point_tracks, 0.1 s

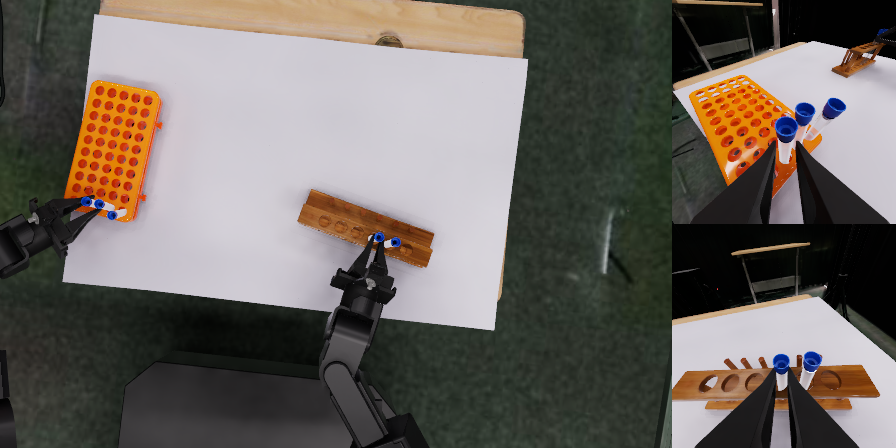R 68 31 1406, 28 -88 38, 94 33 8, 12. L -424 -32 1441, 77 -48 41, 55 83 -6, 21. Camera 1507, 0 -4 -100
0: (356.9, 307.2, 1.360)
1: (367.4, 239.3, 1.405)
2: (384.8, 245.5, 1.408)
10: (28.3, 239.3, 1.392)
11: (98.5, 215.3, 1.440)
12: (85.8, 195.6, 1.442)

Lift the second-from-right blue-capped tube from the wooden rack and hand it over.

0: (358.7, 308.0, 1.321)
1: (372.4, 238.2, 1.364)
2: (386.7, 243.7, 1.366)
10: (12.5, 240.9, 1.381)
11: (83.5, 216.1, 1.429)
12: (70.6, 196.3, 1.431)
